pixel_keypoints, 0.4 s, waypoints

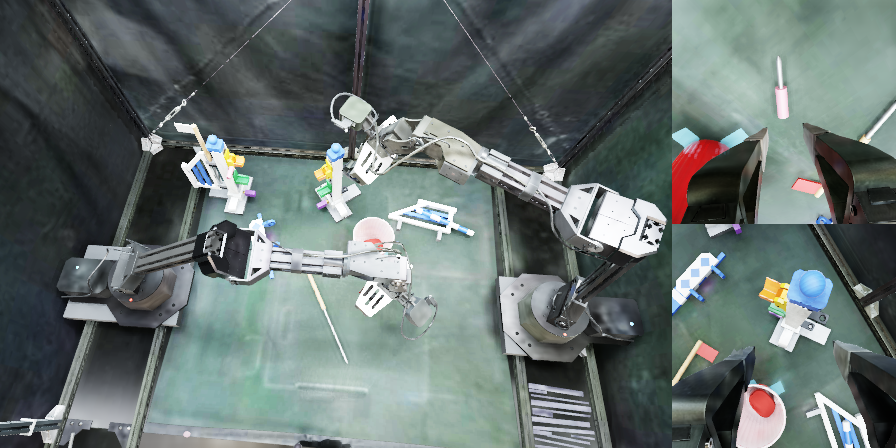R 37 -134 845, -50 7 87, 52 -77 36, 60. L 91 162 941, -12 35 93, -65 68 -34, 27. Camera 984, 1 -42 -91

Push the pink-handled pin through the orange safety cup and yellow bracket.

R551389500507430498527386501 L542593555529614552538597548
